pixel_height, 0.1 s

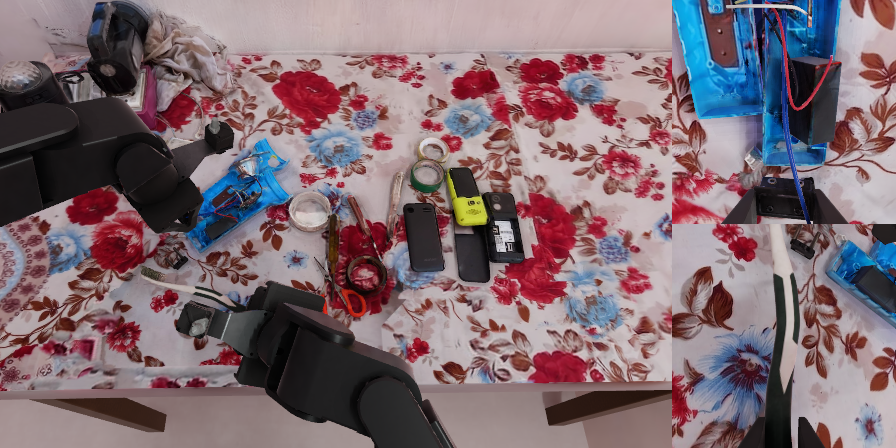R -94 526 172, -48 71 51, 32 -40 86, 14. L -195 526 300, 7 100 6, 65 0 -76, 25. Camera 592, 0 87 48, 100 -1 0

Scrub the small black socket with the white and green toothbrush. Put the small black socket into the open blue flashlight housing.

R256314057482502506486 L186224052500500502475
